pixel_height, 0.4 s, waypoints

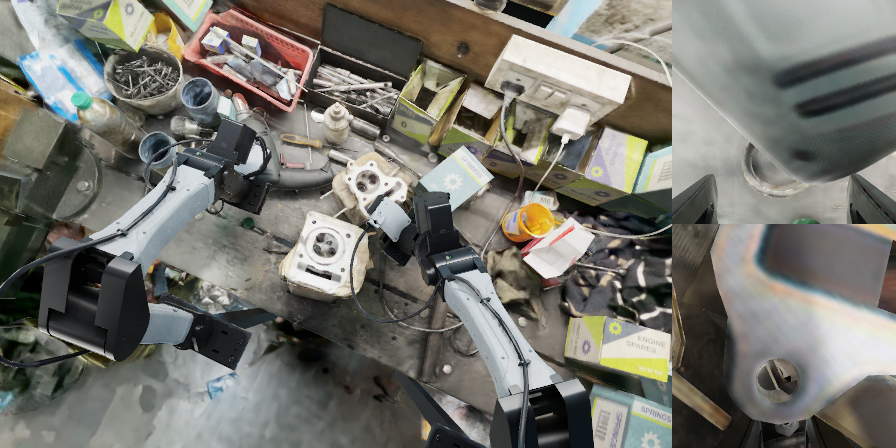R 98 807 145, -44 81 39, 59 -7 81, 23. L -190 807 215, 5 99 11, 93 -1 -36, 61. Camera 844, 0 98 18, 100 0 0

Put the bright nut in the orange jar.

R385227026499504499499 L250196025499499500499
